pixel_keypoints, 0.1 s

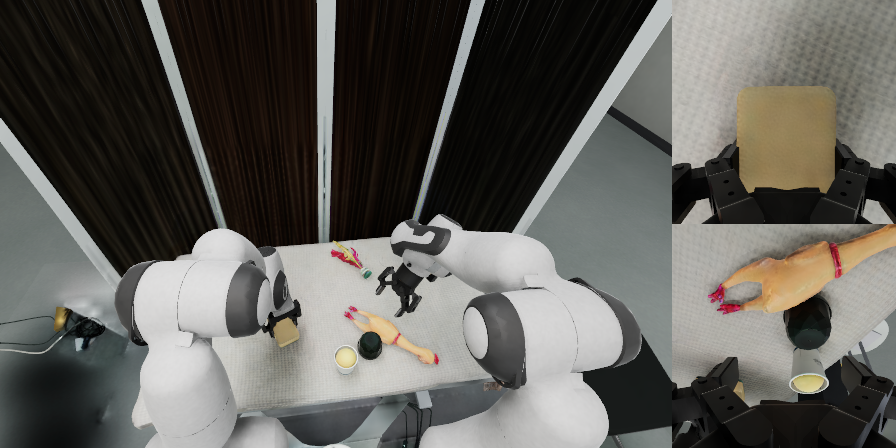R 161 250 1021, -46 79 41, 56 61 -56, 85. L -174 348 1085, 8 83 55, -87 33 -36, 67. Camera 1071, 3 -71 -71

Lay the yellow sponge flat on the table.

R566586520535613513562649515 L431643452425692453452668463
